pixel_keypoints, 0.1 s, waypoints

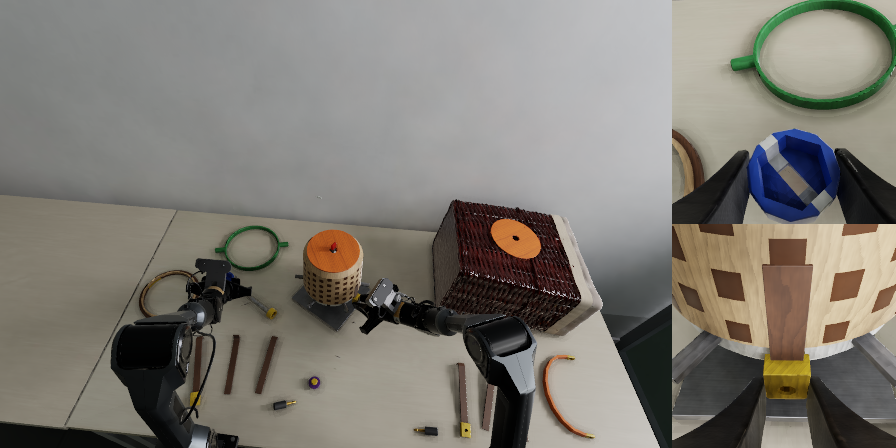R 67 219 1004, -72 -6 70, 59 -59 55, 22. L -308 156 1000, -9 -19 98, 99 9 10, 47. Camera 962, 3 -66 -75

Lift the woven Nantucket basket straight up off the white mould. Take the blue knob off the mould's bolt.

R559631500522620506526612494 L375630523388600517380601521
